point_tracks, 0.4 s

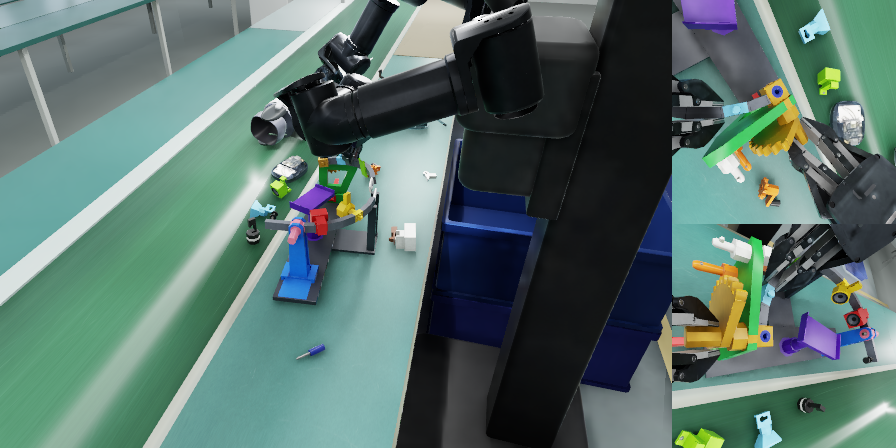R -23 -213 1415, 3 99 -16, -96 7 27, 23. L 38 -177 1314, -19 58 79, 65 -53 54, 12. Camera 788, 0 -82 -57
0: (327.0, 109.0, 1.434)
1: (335.4, 148.2, 1.409)
2: (320.8, 149.9, 1.420)
10: (360.7, 123.4, 1.219)
11: (354.2, 154.2, 1.323)
12: (346.5, 159.9, 1.305)

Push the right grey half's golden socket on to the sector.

0: (327.3, 109.0, 1.433)
1: (338.5, 147.8, 1.405)
2: (318.2, 150.2, 1.421)
10: (360.7, 123.4, 1.219)
11: (352.8, 155.3, 1.320)
12: (348.0, 158.8, 1.309)
